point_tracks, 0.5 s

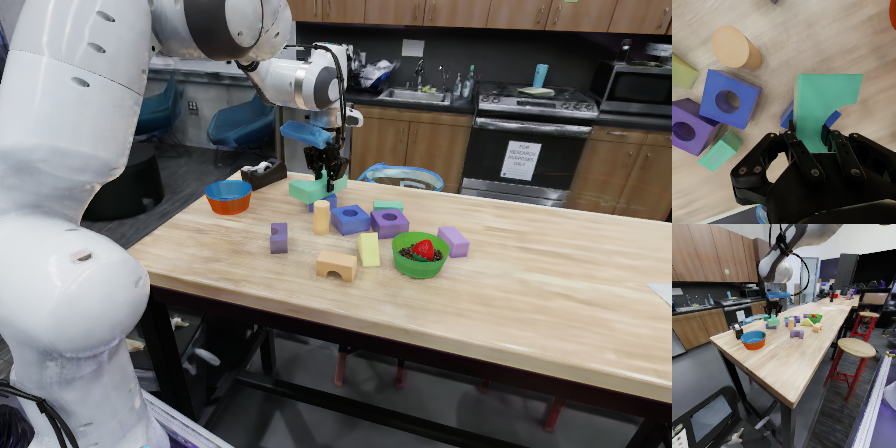R -31 -103 1020, -5 86 51, -74 -37 56, 41. Camera 478, 2 -87 -49
0: (326.0, 141.5, 0.959)
1: (332.8, 188.8, 1.003)
2: (316.3, 181.6, 1.037)

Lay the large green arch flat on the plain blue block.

0: (325.9, 140.6, 0.957)
1: (333.1, 188.3, 1.000)
2: (315.8, 180.7, 1.036)
